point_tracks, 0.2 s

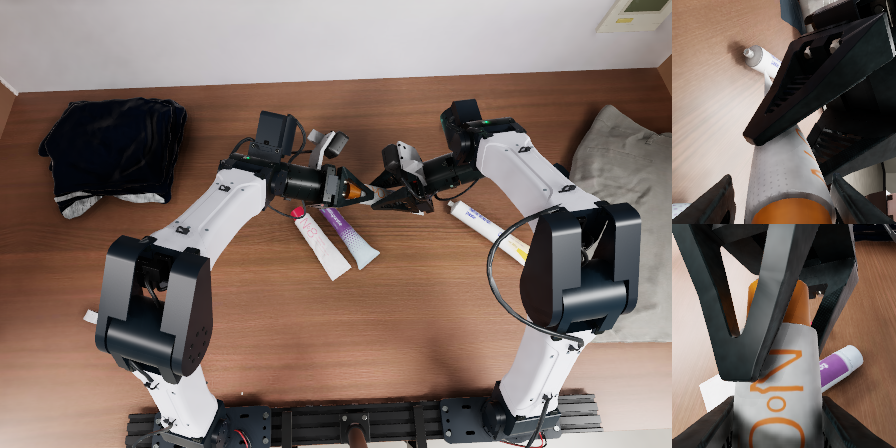R 74 -52 719, -88 28 38, -9 -89 44, 37. L 44 -51 712, 91 15 38, 38 0 -92, 47. Camera 796, -1 -36 -93
0: (442.8, 173.3, 0.674)
1: (379.4, 208.9, 0.707)
2: (375.0, 181.6, 0.732)
10: (296.6, 182.5, 0.666)
11: (369.3, 194.0, 0.681)
12: (352.7, 196.4, 0.743)

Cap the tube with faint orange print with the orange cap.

0: (445.5, 172.9, 0.675)
1: (381.1, 202.9, 0.714)
2: (378.6, 184.7, 0.730)
10: (293.5, 182.0, 0.666)
11: (366.3, 192.4, 0.682)
12: (349.8, 195.2, 0.743)
